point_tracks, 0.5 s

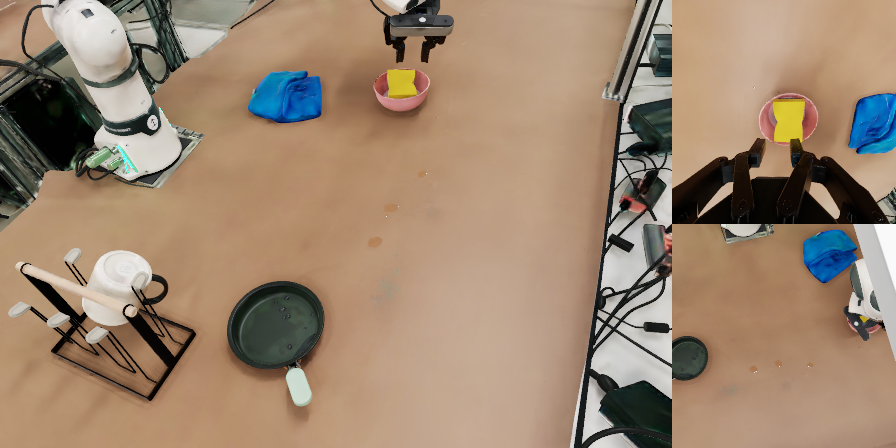R 178 -390 1127, 5 42 91, -100 0 5, 38. Camera 730, -13 -65 -75
0: (417.7, 15.5, 1.018)
1: (424.7, 56.8, 1.126)
2: (399.7, 57.2, 1.129)

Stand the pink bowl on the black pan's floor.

0: (447.1, 17.9, 1.039)
1: (441.6, 67.5, 1.134)
2: (424.7, 65.5, 1.132)
